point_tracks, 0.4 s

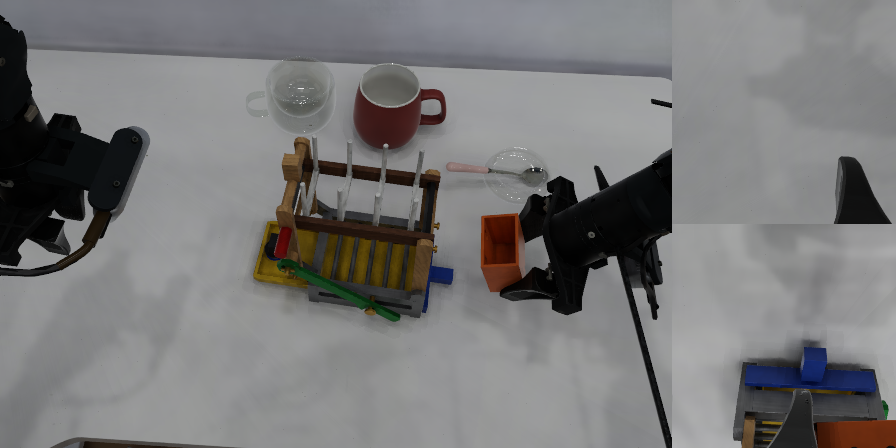R 193 46 689, -49 38 79, -13 86 -49, 60. L -255 5 595, -5 53 85, -14 83 -53, 29. Camera 694, 0 -54 -84
0: (605.1, 224.5, 0.594)
1: (513.9, 234.4, 0.708)
2: (514.5, 299.9, 0.669)
10: (16.4, 148.4, 0.494)
11: (54.2, 251.8, 0.582)
12: (73.5, 207.9, 0.608)

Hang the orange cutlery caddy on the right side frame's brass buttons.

0: (587.0, 217.2, 0.620)
1: (495.7, 242.3, 0.719)
2: (494.7, 272.2, 0.699)
10: (16.6, 148.5, 0.494)
11: (54.0, 252.2, 0.582)
12: (73.7, 207.6, 0.609)
